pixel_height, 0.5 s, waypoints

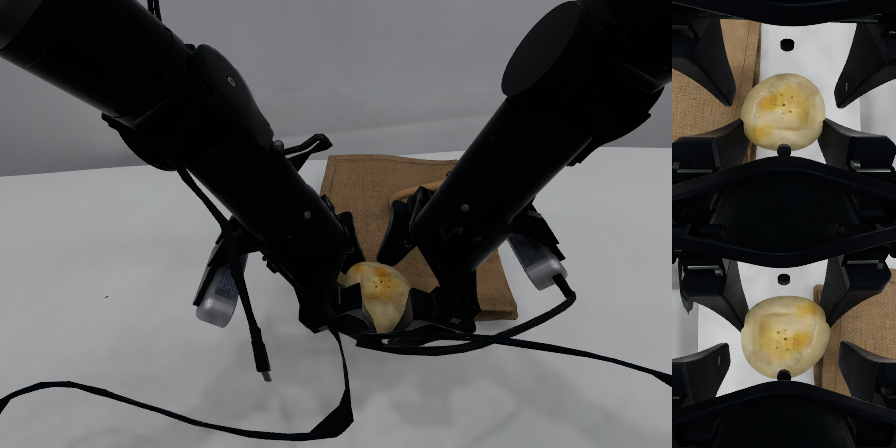R 45 264 213, -46 89 0, 2 0 100, 94. L 7 270 214, 46 89 0, 2 -1 -100, 64. Camera 393, -3 63 77, 100 5 0

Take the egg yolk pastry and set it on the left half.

R475279151499500501505 L278286117500498500493
